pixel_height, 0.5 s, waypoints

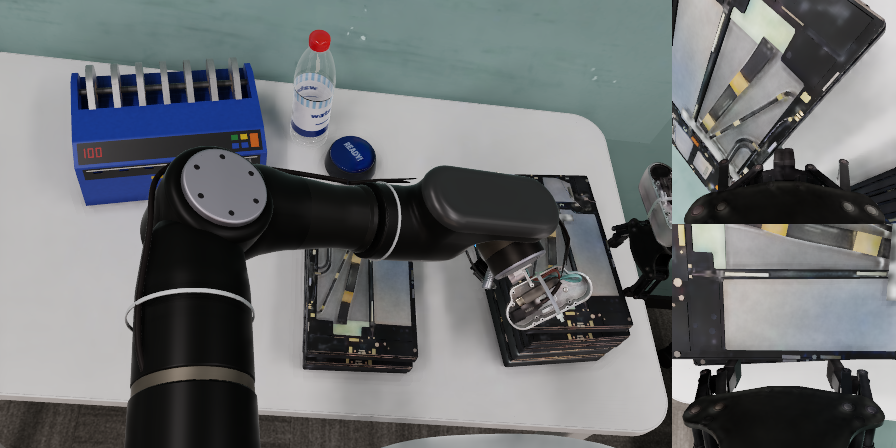R 514 795 460, -18 98 1, -8 -2 100, 70. L 340 798 466, 36 85 37, -65 52 -55, 0. Camera 932, 11 84 53, 99 -13 0

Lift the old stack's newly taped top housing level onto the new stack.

R623266141501498502500 L516257140501502496500
